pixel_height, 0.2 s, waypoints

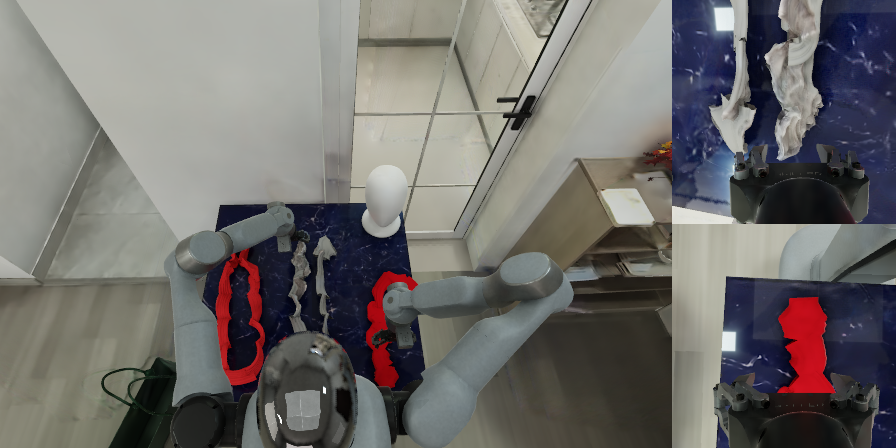R 185 1257 333, 1 99 -12, -100 0 -7, 94. L -143 1273 737, 15 95 26, -98 17 -7, 65. Camera 1344, 0 84 55, 100 0 0

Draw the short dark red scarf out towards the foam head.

R396324098498502500501 L297242100500500499501
